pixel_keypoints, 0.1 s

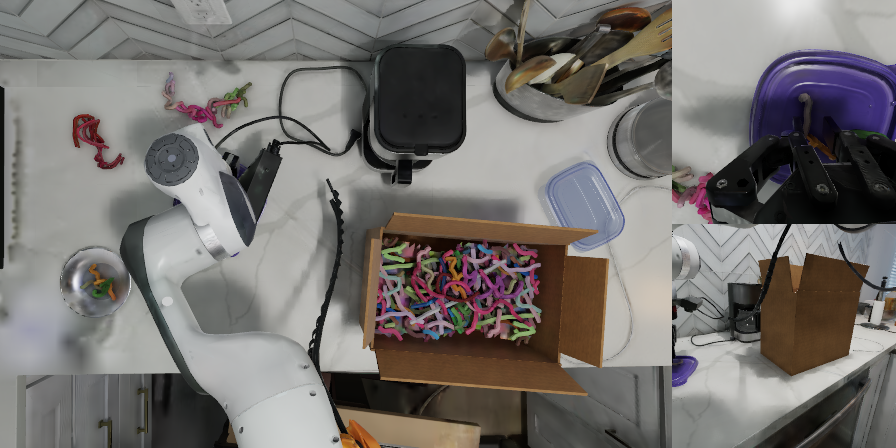R -212 -60 930, -1 5 100, -37 93 -5, 26. Camera 967, 3 -3 -100

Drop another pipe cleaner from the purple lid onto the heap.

R382444517400437515390473515
